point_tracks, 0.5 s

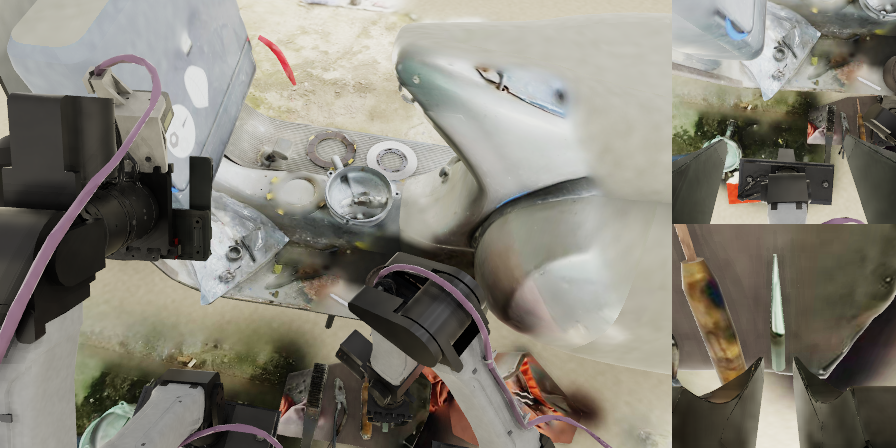R 96 372 942, 6 46 88, 99 7 -10, 21. L -189 3 550, 6 -21 98, 100 7 -5, 87. Camera 811, 0 -55 -84
0: (388.4, 410.6, 0.836)
1: (375.2, 417.4, 0.944)
2: (397.0, 419.7, 0.940)
10: (113.5, 255.4, 0.433)
11: (214.4, 229.7, 0.548)
12: (120.5, 223.3, 0.553)

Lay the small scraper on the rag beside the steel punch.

0: (389.1, 409.1, 0.813)
1: (375.6, 416.4, 0.921)
2: (398.0, 418.7, 0.917)
10: (113.6, 255.1, 0.433)
11: (214.5, 229.6, 0.548)
12: (120.6, 223.1, 0.553)
